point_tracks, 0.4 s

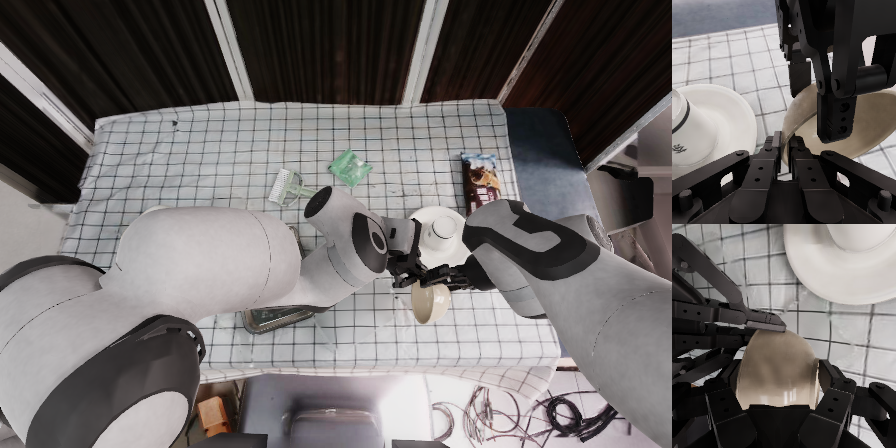R 221 131 785, -49 35 80, 87 20 45, 66. L 191 108 815, 68 45 58, -24 88 -40, 6. Camera 885, -1 -40 -92
0: (483.2, 271.0, 0.690)
1: (422.8, 282.1, 0.766)
2: (452.5, 287.0, 0.805)
10: (389.2, 250.5, 0.746)
11: (420.2, 277.6, 0.810)
12: (421.9, 266.8, 0.820)

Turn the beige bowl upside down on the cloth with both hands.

0: (445.0, 274.6, 0.672)
1: (402.6, 288.2, 0.776)
2: (441.1, 290.3, 0.786)
10: (365.0, 254.1, 0.807)
11: (409.4, 275.0, 0.838)
12: (411.1, 266.6, 0.844)
